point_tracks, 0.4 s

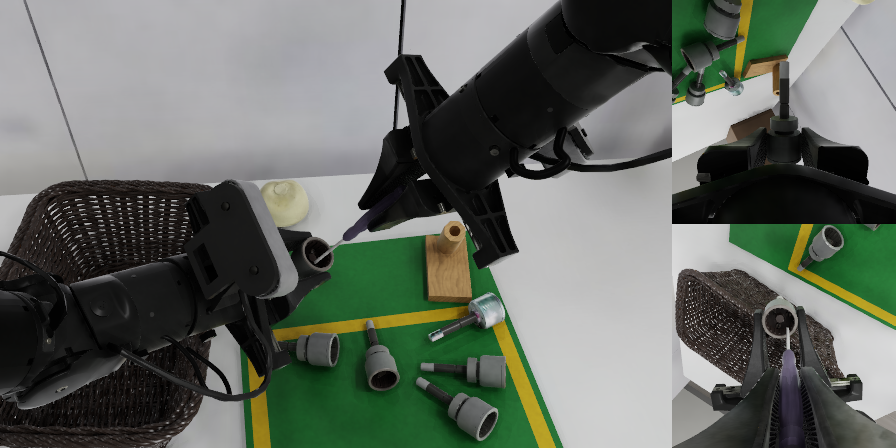R 35 -11 483, -53 44 72, 38 89 -26, 10. L -26 31 563, 68 -16 72, -42 -88 21, 30. Camera 583, 0 -71 -71
0: (505.7, 113.9, 0.397)
1: (376.4, 189.6, 0.487)
2: (393.4, 227.2, 0.480)
10: (181.6, 295.5, 0.477)
11: (291.9, 235.0, 0.568)
12: (317.0, 289.0, 0.558)

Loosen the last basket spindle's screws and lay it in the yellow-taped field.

0: (507.6, 108.4, 0.395)
1: (379.0, 187.9, 0.485)
2: (389.7, 213.1, 0.480)
10: (181.8, 296.3, 0.477)
11: (299.3, 252.0, 0.566)
12: (309.3, 273.6, 0.561)
